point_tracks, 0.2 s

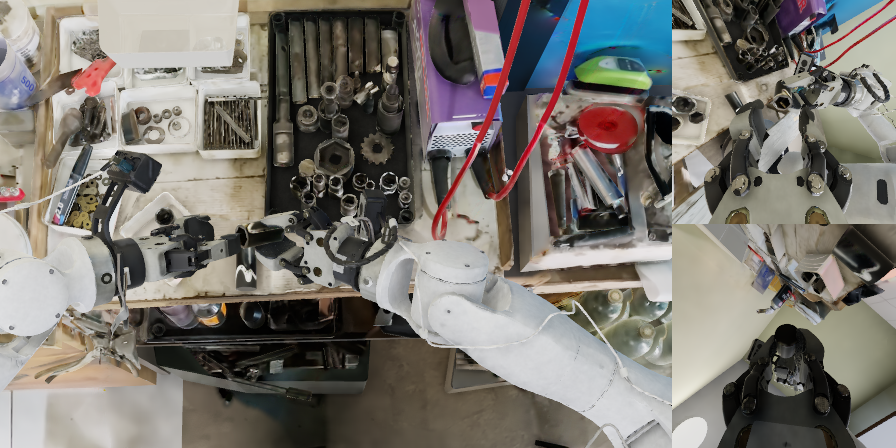R -86 10 1040, -86 -28 43, -9 91 41, 26. L -138 20 1001, 77 -20 61, 64 12 -76, 43. Camera 1166, 0 -28 -96
0: (350.6, 260.8, 0.988)
1: (268.2, 215.1, 1.030)
2: (266.0, 248.3, 1.049)
10: (128.7, 263.9, 0.928)
11: (235.1, 244.5, 0.977)
12: (206.9, 237.5, 1.025)

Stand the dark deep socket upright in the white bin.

0: (350.7, 260.9, 0.988)
1: (267.9, 219.2, 1.032)
2: (266.2, 244.4, 1.047)
10: (136.8, 262.5, 0.934)
11: (242.4, 243.6, 0.983)
12: (213.7, 236.6, 1.032)
